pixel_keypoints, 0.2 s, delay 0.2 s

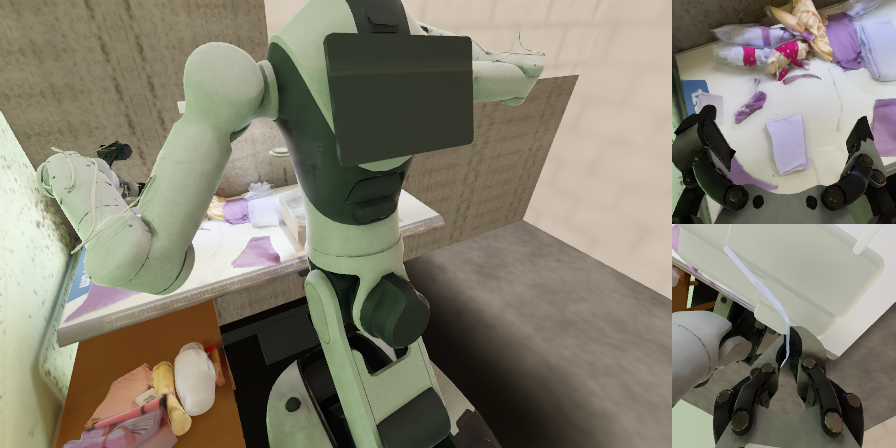R 117 -323 1020, -34 77 55, 54 -32 78, 2. L -531 -75 865, -8 6 99, 99 -9 9, 121. Camera 629, 0 -84 -55

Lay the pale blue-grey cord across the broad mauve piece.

R529297488515354487517354481 L282451499335462494287464504
